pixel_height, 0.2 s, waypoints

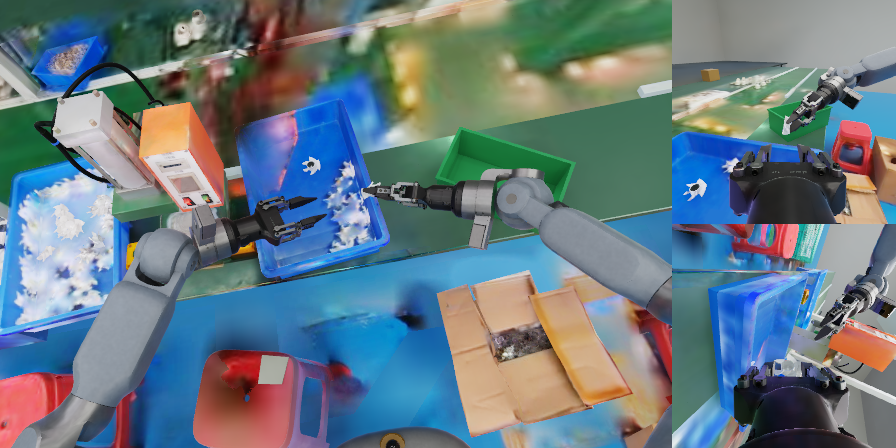R -30 812 457, -93 24 28, -32 -91 -28, 40. L -140 785 414, 84 33 43, 45 1 -89, 41. Camera 972, -12 90 43, 99 13 0

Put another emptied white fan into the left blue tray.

R346200167482493508460 L328204177500499501501
